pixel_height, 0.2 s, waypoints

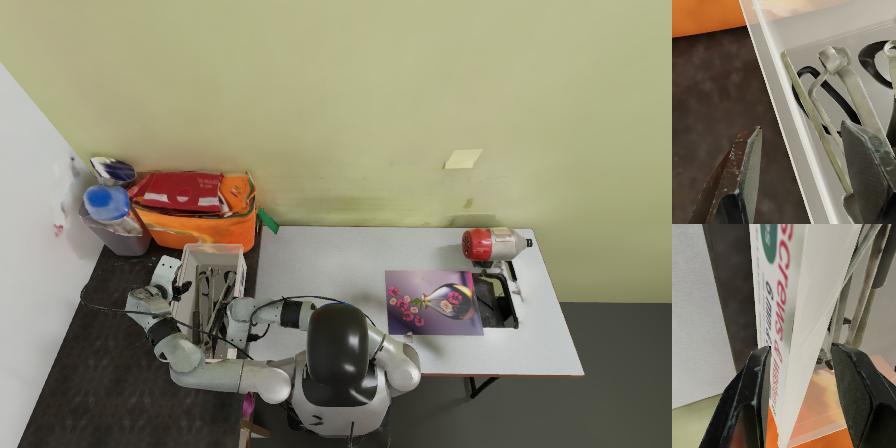R -261 916 333, -41 86 31, -91 -40 -9, 31. L -417 909 410, 12 75 65, 96 9 -27, 42. Camera 1124, 1 83 56, 100 -1 0

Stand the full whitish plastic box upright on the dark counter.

R235309222501501501501 L179280230501500500499
